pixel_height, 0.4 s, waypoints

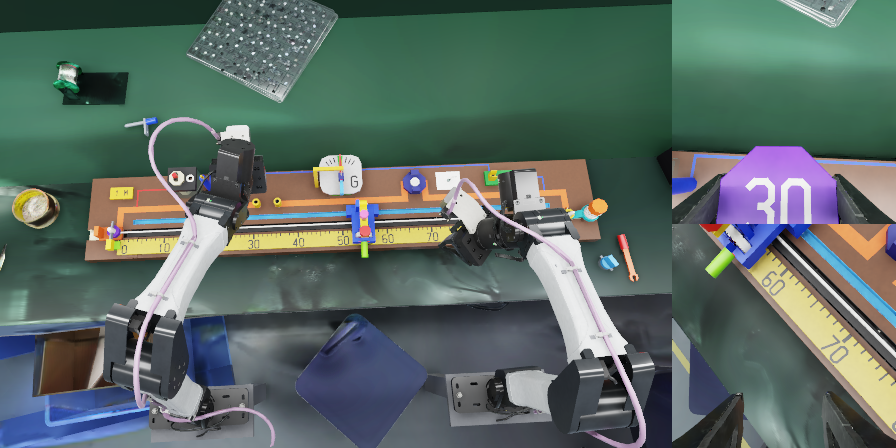R 223 924 230, -51 85 13, 61 25 76, 38. L -194 924 391, -6 72 69, 100 2 8, 46. Camera 1084, 0 96 27, 100 0 0

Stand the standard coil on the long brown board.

R450239160500500500501 L258172118502502499454
